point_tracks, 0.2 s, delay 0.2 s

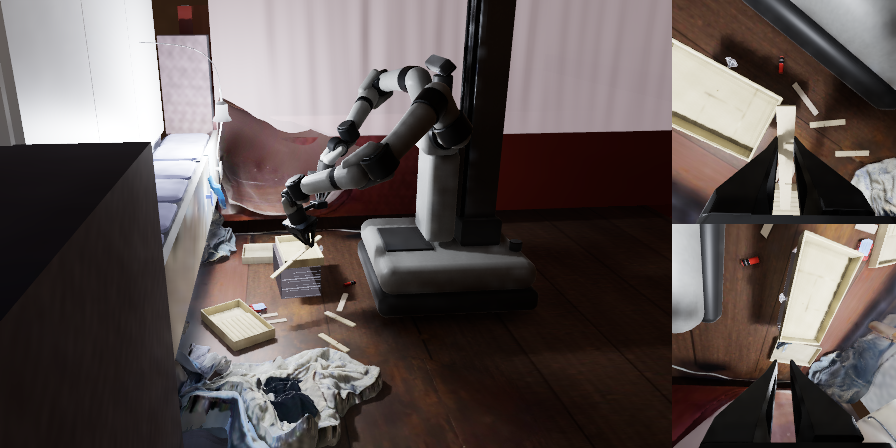R -53 -84 2069, -17 92 35, -90 0 -44, 15. L -84 60 1908, 33 80 50, 66 19 -73, 18. Camera 913, 0 -94 -34
0: (326.5, 165.7, 2.027)
1: (325.3, 199.3, 2.077)
2: (315.9, 199.1, 2.061)
10: (295.6, 212.2, 1.848)
11: (313.1, 244.5, 1.895)
12: (305.7, 242.0, 1.922)

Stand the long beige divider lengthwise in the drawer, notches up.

0: (326.4, 168.9, 1.998)
1: (316.5, 201.7, 2.046)
2: (309.3, 201.1, 2.017)
10: (283.0, 200.7, 1.863)
11: (303.7, 227.1, 1.930)
12: (295.8, 227.4, 1.945)
